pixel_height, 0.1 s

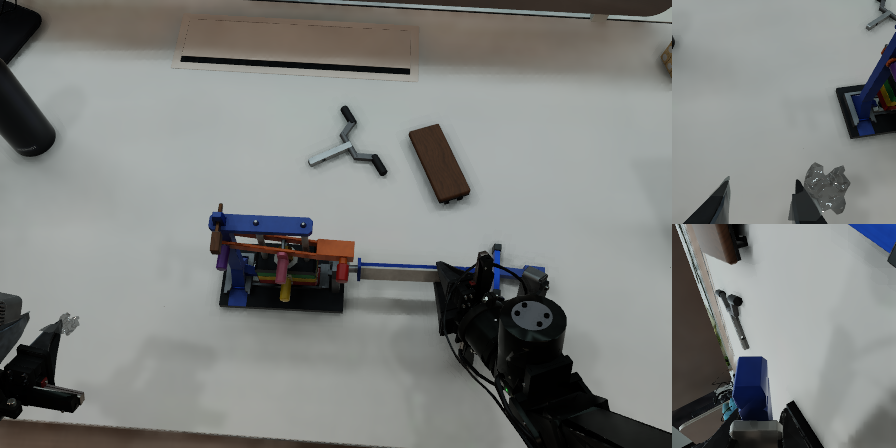R 135 710 261, -37 46 81, -2 86 -50, 20. L -284 558 150, 16 59 79, 98 0 -20, 32. Camera 765, 0 91 42, 100 0 0

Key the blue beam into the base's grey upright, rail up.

R442274055500501500480 L042326210502503500501
